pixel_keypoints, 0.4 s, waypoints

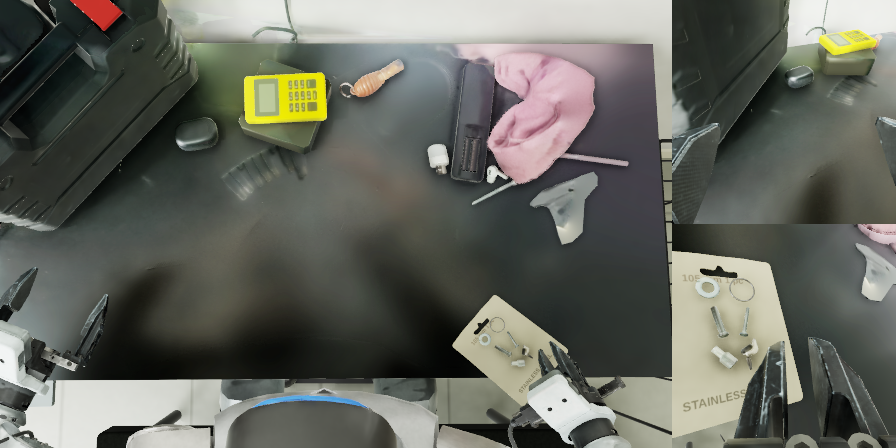R 270 163 817, -21 -67 71, 71 -61 -37, 12. L -301 74 721, 35 -85 39, 94 35 -7, 82. Camera 881, 1 -12 -99

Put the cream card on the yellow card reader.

R717881526696754505718743480 L175751500
